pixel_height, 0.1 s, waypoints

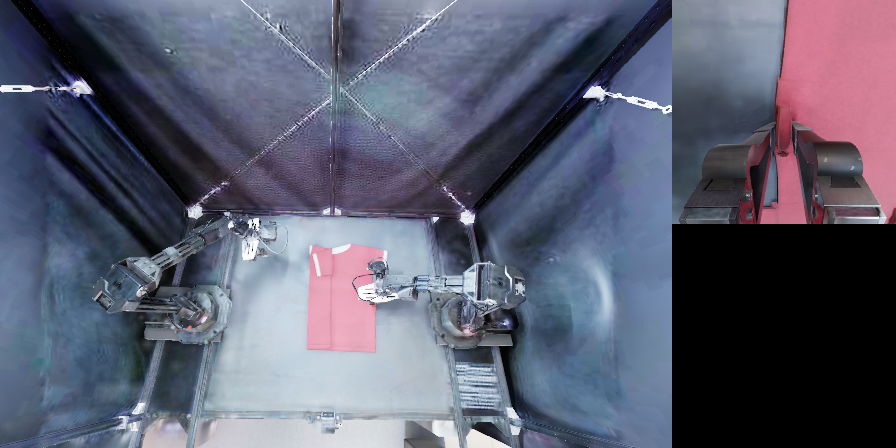R 172 1124 233, -8 100 0, -100 -8 -5, 11. L -228 1026 397, 42 91 0, 0 1 100, 35. Camera 1140, 2 90 44, 100 -3 0

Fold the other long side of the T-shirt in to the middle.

R374300016500500500489 L268249114501500500501
